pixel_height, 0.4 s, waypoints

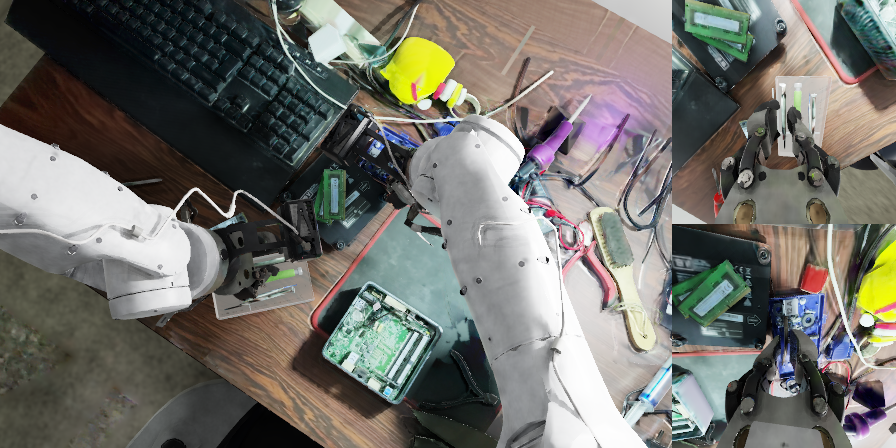R 85 876 284, -21 93 30, 57 -14 81, 12. L -90 873 165, 40 90 18, 20 10 -97, 10. Camera 894, 0 97 24, 100 0 0

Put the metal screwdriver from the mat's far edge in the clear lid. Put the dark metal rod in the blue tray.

R397174037500500500499 L265259036500500500499
